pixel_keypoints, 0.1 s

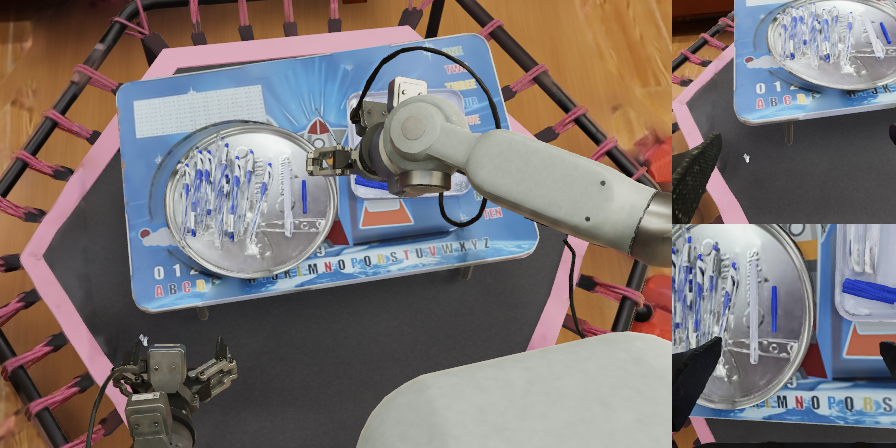R 11 -65 1287, -28 13 95, 96 7 27, 99. L -202 149 1178, -6 -46 88, 100 -7 3, 100. Camera 1262, 0 -42 -91

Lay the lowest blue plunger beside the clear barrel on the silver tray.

done
